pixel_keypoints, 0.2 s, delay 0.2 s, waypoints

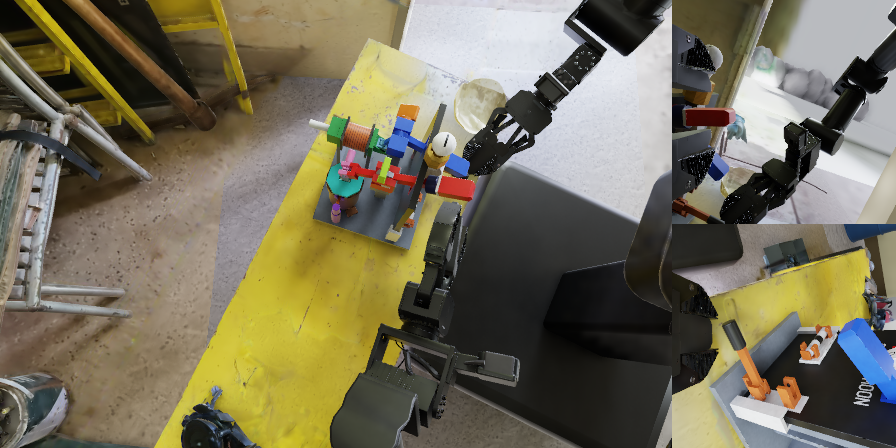R 263 -112 919, -65 66 38, -66 -74 15, 0. L 167 -10 665, 35 -90 28, 34 40 85, 35. Camera 913, 0 -20 -98

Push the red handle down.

R684344501639419500631408500 L594617531621504511615487517
